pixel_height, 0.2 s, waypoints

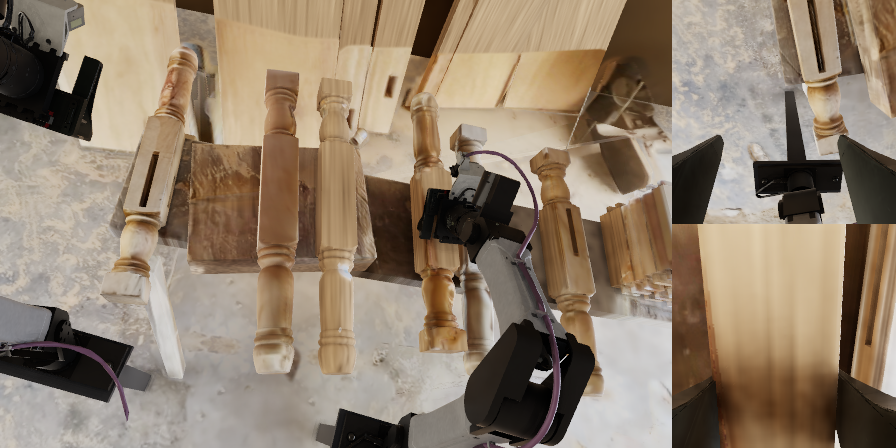R 375 762 358, 0 79 61, 100 1 -1, 67. L -281 549 368, 13 90 43, 96 -1 -27, 87. Camera 850, 19 90 40, 98 -21 0

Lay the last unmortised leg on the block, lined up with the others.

R441215118509500500459 L056119301500500500501
